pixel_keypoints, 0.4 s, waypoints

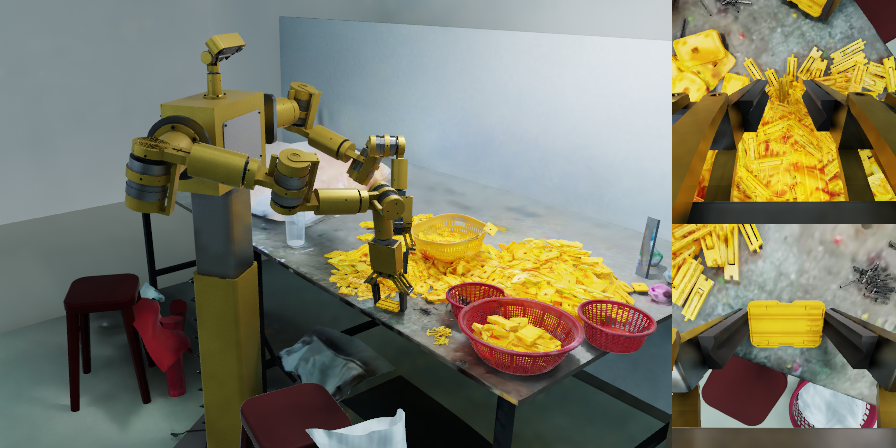R 158 236 1863, 12 84 52, 85 19 -50, 72. L 185 139 1962, -2 100 7, -100 -2 6, 36. Camera 873, 0 -94 -34

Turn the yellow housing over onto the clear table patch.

R551574501541617500566628502 L561511501552569501568570501
